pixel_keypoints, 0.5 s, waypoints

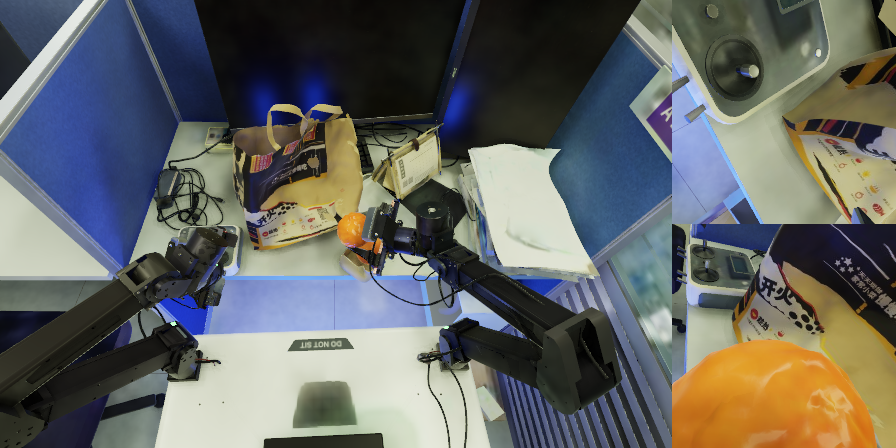R 46 17 796, -89 -15 44, 28 -92 26, 73. L -248 84 791, 5 -8 100, 30 -95 -9, 87. Camera 838, 2 -56 -83

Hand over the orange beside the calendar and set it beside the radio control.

R544524506490537485491502461 L367574486414526471394589490
